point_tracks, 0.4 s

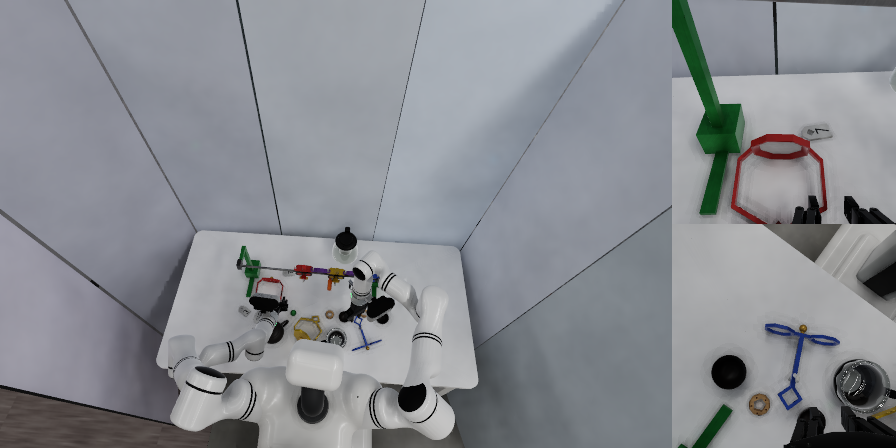R 67 330 1299, -7 64 77, -83 40 -40, 23. L -222 293 1420, 7 -24 97, 99 12 -5, 24. Camera 1409, 3 -54 -84
0: (358.6, 300.7, 1.207)
1: (359.7, 313.6, 1.308)
2: (349.9, 319.7, 1.290)
10: (271.6, 314.1, 1.304)
11: (284.7, 300.0, 1.419)
12: (273.6, 298.6, 1.421)

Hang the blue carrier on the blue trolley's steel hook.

0: (362.3, 308.0, 1.225)
1: (365.6, 322.5, 1.320)
2: (355.2, 327.2, 1.308)
